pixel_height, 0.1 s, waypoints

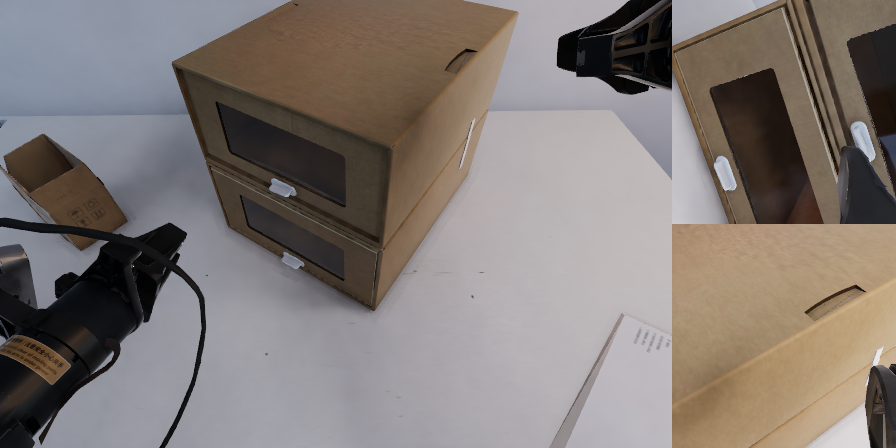R 176 132 285, -35 46 82, 93 3 38, 0. L -170 297 229, 30 23 93, 46 -89 7, 26. Camera 485, -1 76 66, 100 2 0

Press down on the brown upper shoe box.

R527037352499494497500 L189233194500505484499
